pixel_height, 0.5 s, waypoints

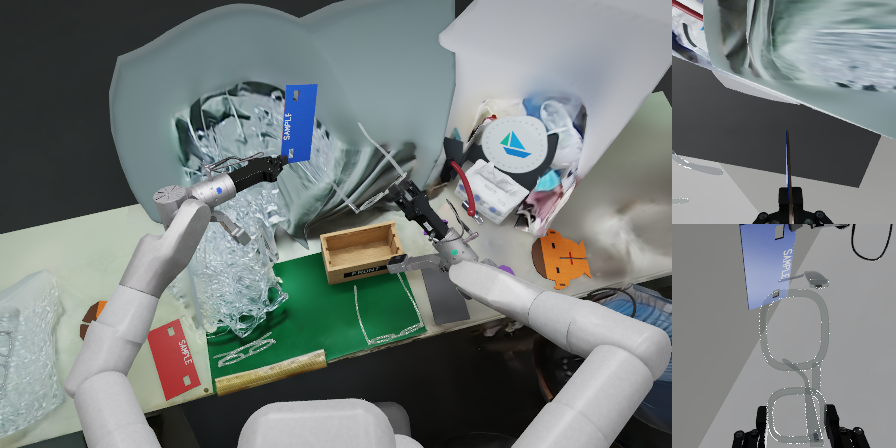R 124 828 489, -66 -41 63, -38 -54 -75, 46. L -122 861 577, 74 26 62, -66 39 64, 3. Camera 1133, -1 90 44, 100 1 0

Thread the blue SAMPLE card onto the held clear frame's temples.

R400187305500500500455 L304146306519515549497
